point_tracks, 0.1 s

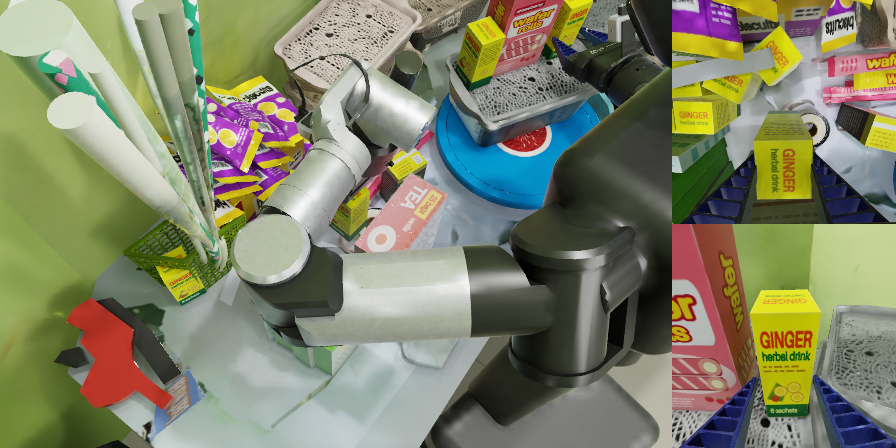R 442 -359 1119, -42 -71 56, 90 -39 19, 58. L 18 -51 989, -17 31 93, 67 -66 34, 47. Camera 1014, 0 -45 -89
0: (612.2, 70.8, 1.051)
1: (551.8, 41.8, 1.111)
2: (585.7, 28.4, 1.126)
10: (361.6, 164.7, 0.877)
11: (359.6, 181.2, 1.001)
12: (333.2, 206.8, 0.978)

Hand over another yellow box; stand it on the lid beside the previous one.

0: (626.8, 81.7, 1.030)
1: (563.6, 52.2, 1.089)
2: (597.7, 38.1, 1.105)
10: (369.4, 147.5, 0.863)
11: (371.3, 168.4, 0.984)
12: (342.9, 182.8, 0.972)
